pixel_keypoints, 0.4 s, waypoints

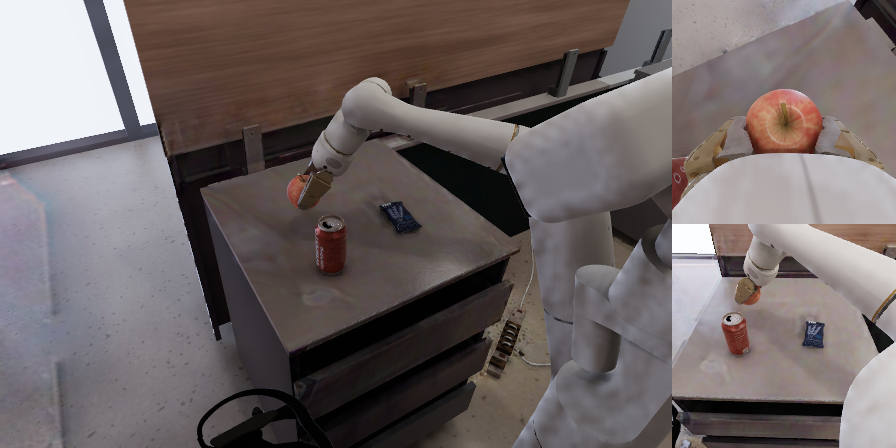R -74 -76 1009, -56 59 58, 3 -68 73, 76. Camera 676, 0 -78 -63

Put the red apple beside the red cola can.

R541411499511479505508456475
